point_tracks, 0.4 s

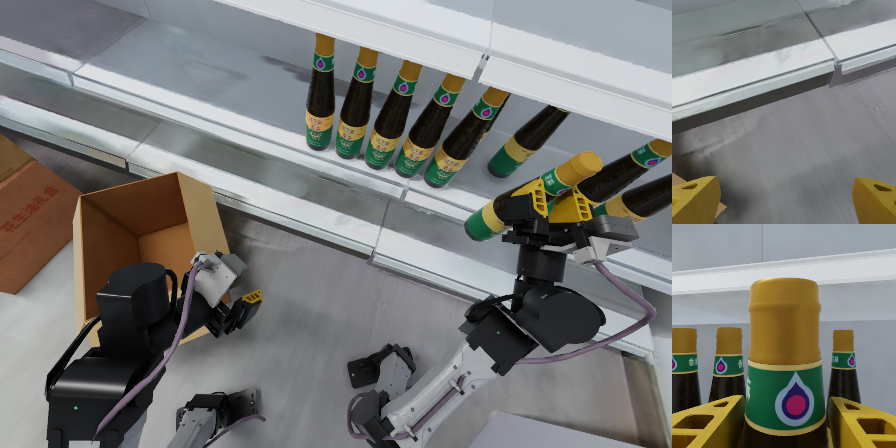R 322 -50 398, 16 -99 2, 99 16 4, 41. L -176 109 501, 46 -26 85, 77 60 -23, 65. Camera 905, 11 -46 -88
0: (539.7, 269.9, 0.396)
1: (532.2, 186.8, 0.397)
2: (571.4, 193.7, 0.399)
10: (181.5, 317.7, 0.399)
11: (258.1, 297.0, 0.491)
12: (226.9, 267.5, 0.511)

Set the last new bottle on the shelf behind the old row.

0: (545.8, 237.7, 0.402)
1: (555.2, 157.4, 0.398)
2: (568.1, 159.8, 0.398)
10: (181.6, 317.8, 0.399)
11: (258.3, 297.1, 0.491)
12: (226.7, 267.4, 0.511)
